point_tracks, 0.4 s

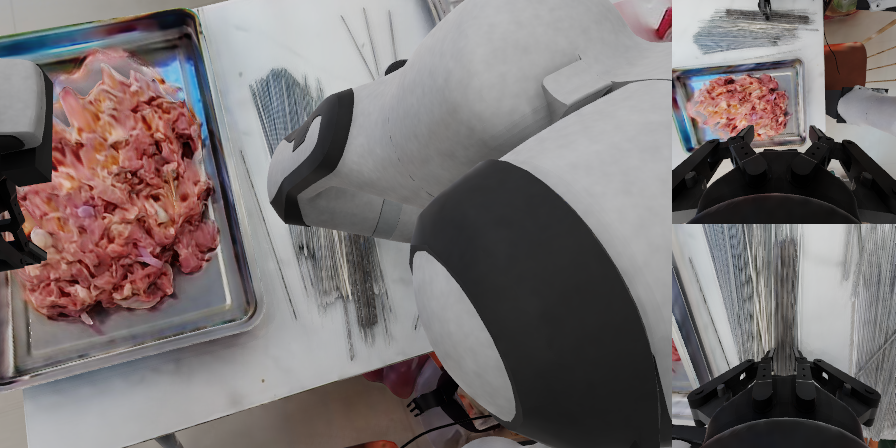R 33 -8 881, -15 40 90, 98 -6 19, 26. L -294 -11 583, 3 38 93, 16 91 -38, 85. Camera 845, -1 -38 -92
0: (375.0, 180.5, 0.773)
1: (342.9, 219.3, 0.877)
2: (373.3, 217.4, 0.885)
10: (-39.5, 153.1, 0.472)
11: (34.0, 263.2, 0.563)
12: (36.7, 166.0, 0.603)

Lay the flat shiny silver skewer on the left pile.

0: (373.3, 181.6, 0.776)
1: (341.6, 220.0, 0.881)
2: (371.8, 218.1, 0.889)
